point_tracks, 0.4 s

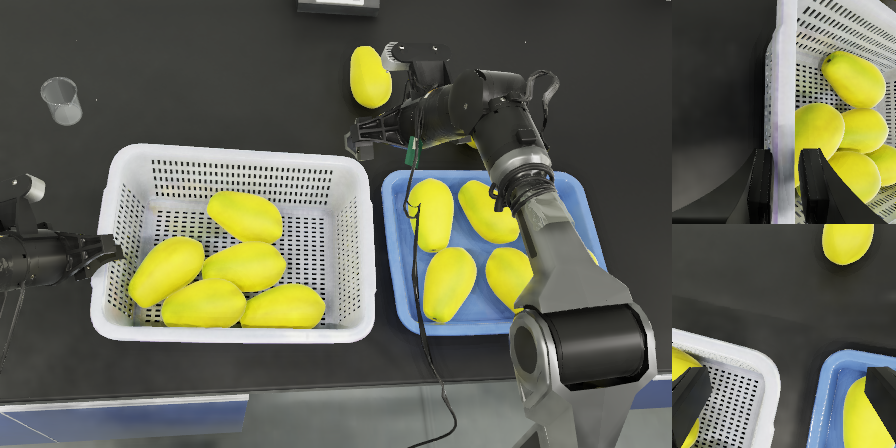R 70 -112 830, -38 2 93, 91 -16 38, 89. L -285 38 776, 39 -3 92, 90 -20 -38, 15. Camera 859, 16 -42 -89
0: (439.4, 121.7, 0.719)
1: (352.3, 142.4, 0.810)
2: (426.7, 132.9, 0.851)
10: (15.3, 263.8, 0.665)
11: (110.6, 252.8, 0.769)
12: (88.7, 258.1, 0.783)

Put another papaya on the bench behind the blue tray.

0: (354.0, 164.0, 0.709)
1: (257.7, 188.1, 0.772)
2: (327.2, 168.4, 0.837)
10: (15.6, 265.4, 0.668)
11: (105.5, 256.7, 0.775)
12: (92.8, 259.7, 0.782)
